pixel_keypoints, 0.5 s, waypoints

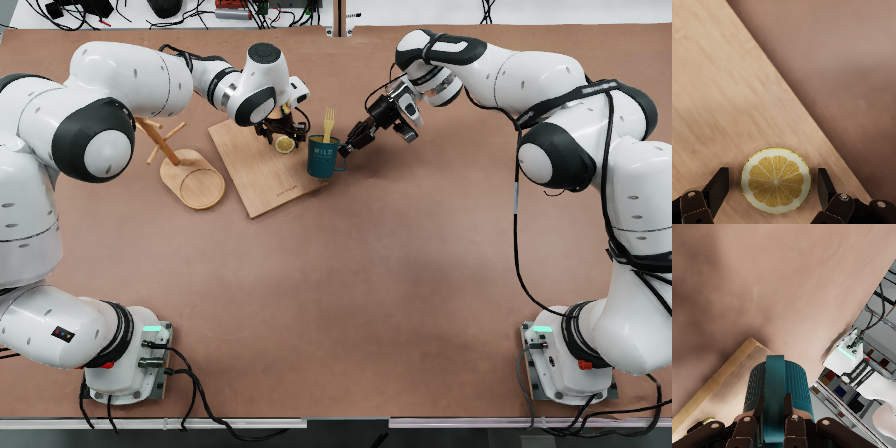R 21 -195 1079, -72 66 21, 13 43 -89, 18. L -151 -236 1177, 1 36 93, 99 16 -7, 76. Camera 1041, -1 -35 -94

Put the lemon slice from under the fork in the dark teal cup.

R541344500507390493508394508 L443343501464383501435377501
